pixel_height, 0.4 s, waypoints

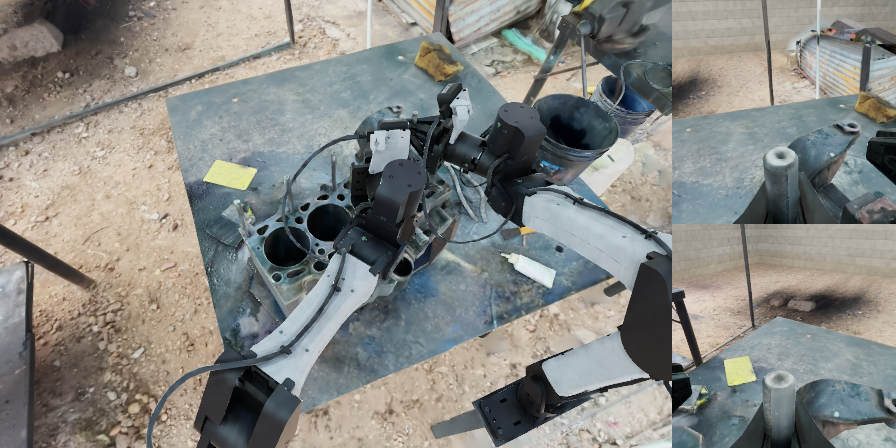R 125 475 508, -82 5 57, 57 -1 82, 8. L 66 475 469, -11 5 99, 99 1 11, 9. Camera 773, 0 84 54, 100 0 0

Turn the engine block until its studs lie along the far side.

R423120324506503503492 L387141321504503497491
